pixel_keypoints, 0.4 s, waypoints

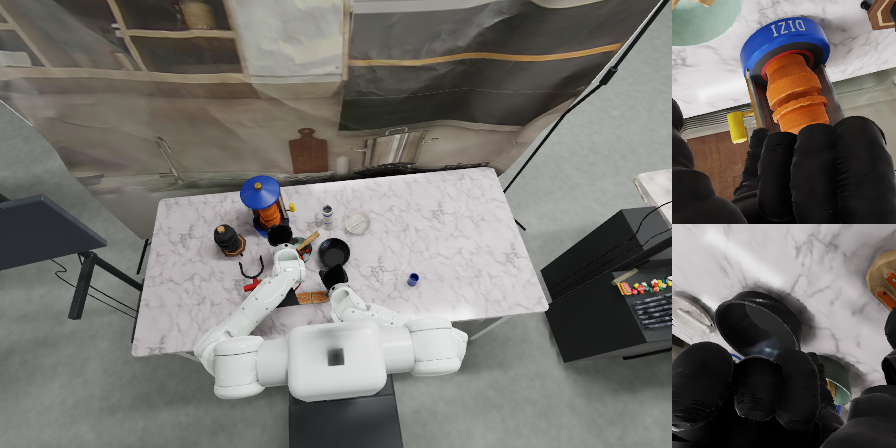R -18 226 1334, -16 47 87, 12 88 -45, 60, tips -20 -122 206, -21 -187 196, -12 -132 120, 20 -127 119, 24 -145 107. L -196 43 1372, 24 3 97, -64 -75 18, 62, tips -35 119 215, -25 190 202, -15 134 118, 3 130 109, 11 131 104. Camera 1367, -3 -48 -88

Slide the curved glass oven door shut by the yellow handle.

R495586512491584513493620508t499501500i499499500 L456469540451470536469491539t491492500i491508501
